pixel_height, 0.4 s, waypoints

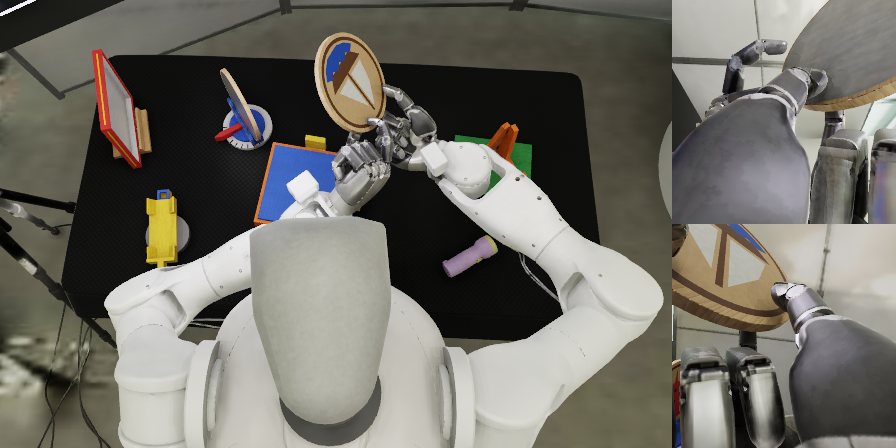R 71 896 539, -59 -68 44, 71 -69 -12, 31, tips -43 -76 199, -41 -115 199, -22 -79 98, -2 -81 91, 17 -86 81. L 51 880 476, -2 -24 97, 70 -69 -16, 8, tips -38 88 190, -39 104 191, -24 80 97, -4 80 92, 15 86 82. Camera 1218, 0 95 31, 100 0 0

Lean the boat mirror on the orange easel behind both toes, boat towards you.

R377090324500500500469t506489496i504512495r500500500 L367121337500500500492t500500500i500501500
